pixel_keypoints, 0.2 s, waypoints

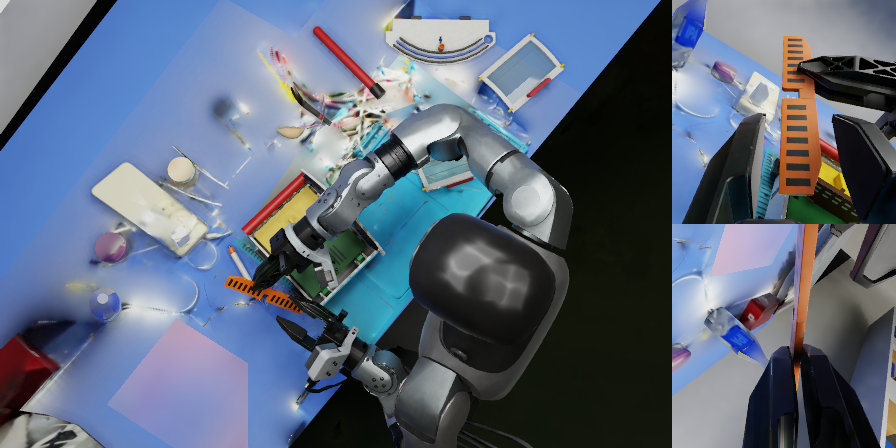R -120 90 1059, -70 66 28, 15 52 -84, 4. L -72 131 1070, -83 -56 5, 50 -78 -37, 37. Camera 1206, 0 -18 -98

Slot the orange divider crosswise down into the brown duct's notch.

R476512500421583498421594502 L519695500464606499446650501
